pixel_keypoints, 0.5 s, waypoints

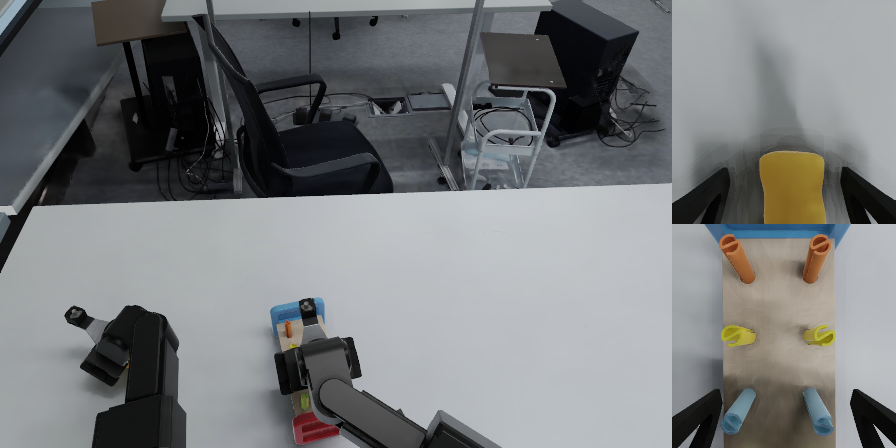R -36 253 897, -11 32 94, 97 -18 17, 88. L -429 256 978, -48 46 74, 35 -67 65, 75. Camera 910, 1 -69 -73

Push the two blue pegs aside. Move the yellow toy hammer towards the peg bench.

R484701476468714484489706472 L294665487288685466280698516
